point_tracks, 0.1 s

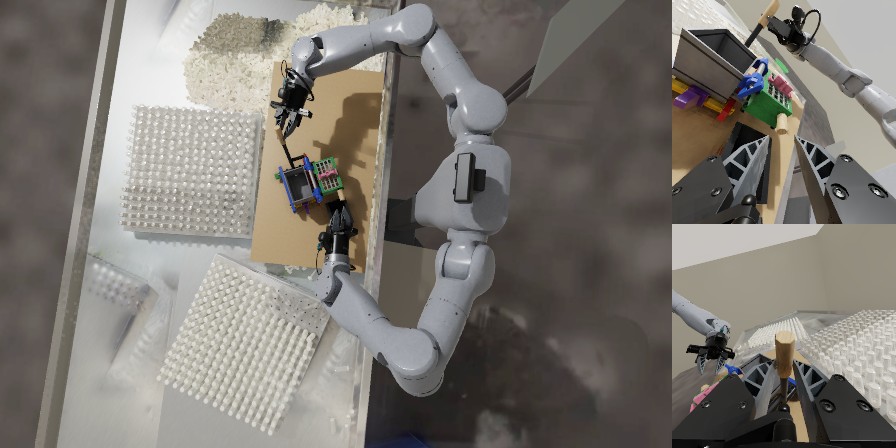R -166 -268 944, -36 93 8, -86 -36 35, 18. L 19 -40 988, 7 -91 42, 67 -27 -69, 31. Camera 1167, 0 -7 -100
0: (295.3, 98.8, 0.934)
1: (286.7, 138.1, 0.937)
2: (276.8, 134.9, 0.950)
10: (339.6, 246.7, 0.938)
11: (347.4, 209.3, 0.970)
12: (336.6, 213.9, 1.005)

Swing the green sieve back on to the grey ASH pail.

0: (295.3, 98.8, 0.934)
1: (284.4, 137.4, 0.940)
2: (279.1, 135.7, 0.947)
10: (339.5, 246.1, 0.938)
11: (347.4, 208.6, 0.970)
12: (336.5, 213.4, 1.006)
